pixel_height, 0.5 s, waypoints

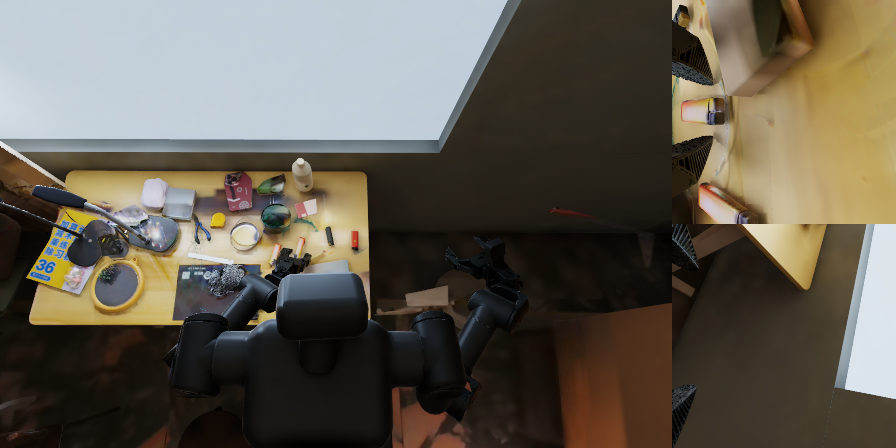R 421 1206 365, -32 59 74, 92 1 39, 95. L -123 1371 368, 16 78 60, -97 0 25, 49. Camera 1380, 1 94 33, 100 -1 0

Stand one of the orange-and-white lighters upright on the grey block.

L299251012500500500460
